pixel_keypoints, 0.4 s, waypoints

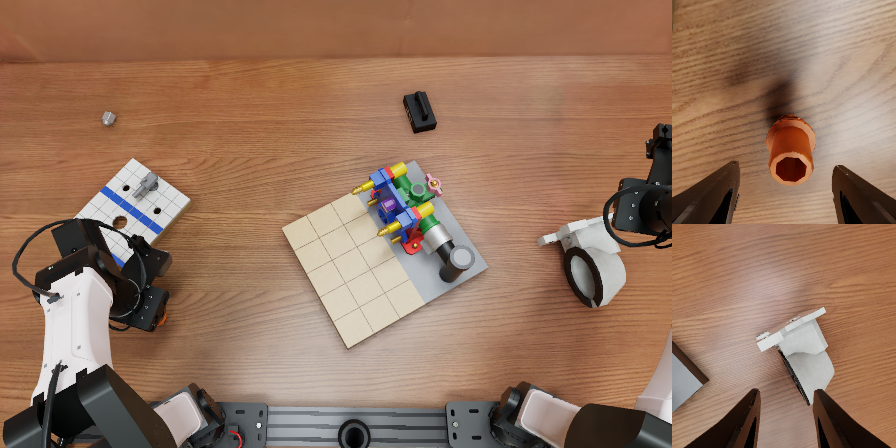R 418 -20 679, 17 -3 98, 97 18 -16, 33. L -325 148 824, -1 34 94, 96 27 -8, 53. Camera 888, 0 -36 -93

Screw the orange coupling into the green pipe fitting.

R838478500772474501816483500 L289612528337642524297623525
